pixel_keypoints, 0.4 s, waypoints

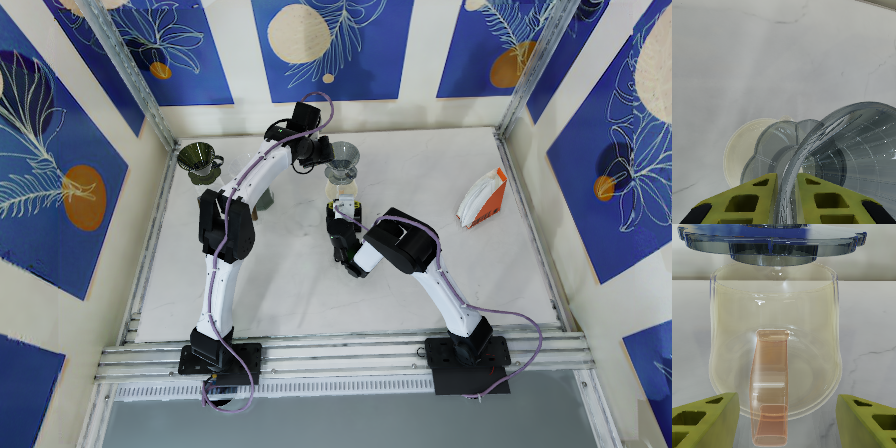R 25 -63 1120, 2 -77 64, 100 -1 -4, 47. L -25 -194 1051, 40 -2 92, 90 -20 -40, 7. Camera 971, -3 -51 -86

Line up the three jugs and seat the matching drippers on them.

R507516499497471499516470500 L472392502495399501490401498
